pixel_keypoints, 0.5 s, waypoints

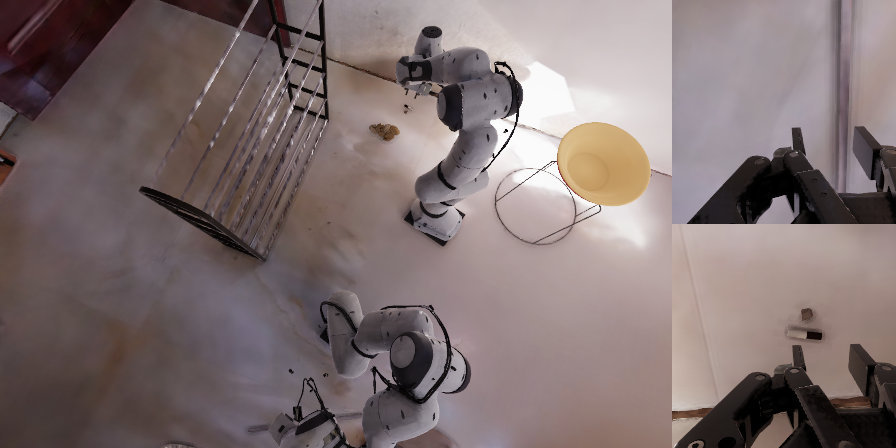R 332 -571 1517, 0 26 97, -90 -42 11, 38. L -127 684 1196, -6 25 97, 6 97 -25, 42. Camera 1468, 0 -25 -97

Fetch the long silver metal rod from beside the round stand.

R581279500582311500568301500 L479818540482817536480784537
